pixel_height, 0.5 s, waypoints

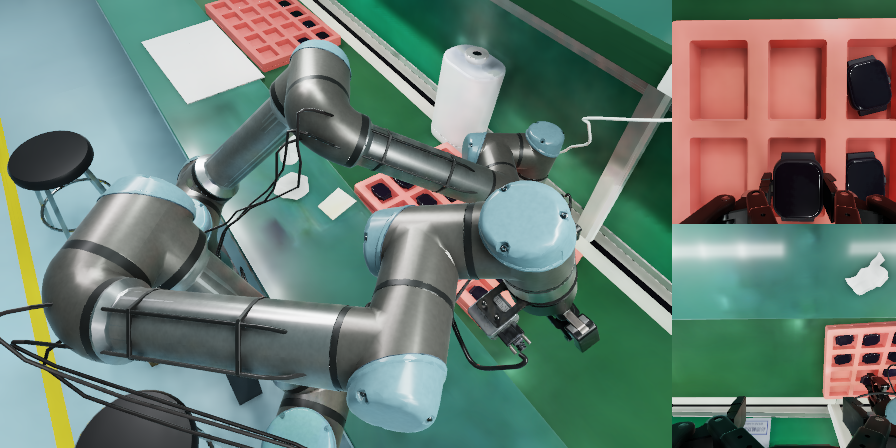R 294 594 331, 42 88 22, -49 2 87, 87. L 428 964 761, 0 100 0, -83 0 -56, 47. Camera 1011, 0 78 63, 100 0 0

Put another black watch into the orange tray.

L503233037500500500515
